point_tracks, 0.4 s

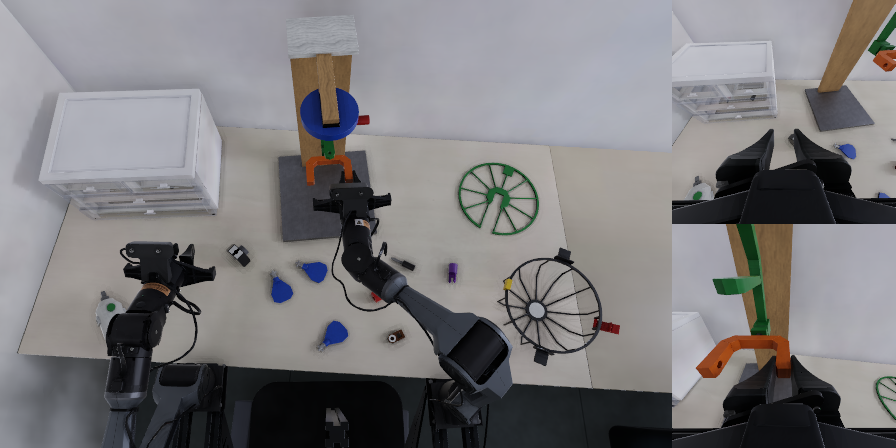R 28 -102 916, -8 -80 59, 100 -7 4, 16. L -307 53 835, 1 -51 86, 100 4 1, 25. Camera 1088, 2 -37 -93
0: (354.2, 220.9, 0.845)
1: (340.3, 178.0, 0.916)
2: (356.8, 177.0, 0.917)
10: (160.5, 289.4, 0.732)
11: (194.0, 251.0, 0.835)
12: (171.7, 250.2, 0.835)

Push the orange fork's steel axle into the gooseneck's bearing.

0: (354.4, 216.6, 0.848)
1: (344.2, 174.0, 0.918)
2: (353.2, 173.4, 0.919)
10: (161.2, 288.7, 0.733)
11: (194.7, 251.0, 0.837)
12: (172.7, 250.2, 0.837)
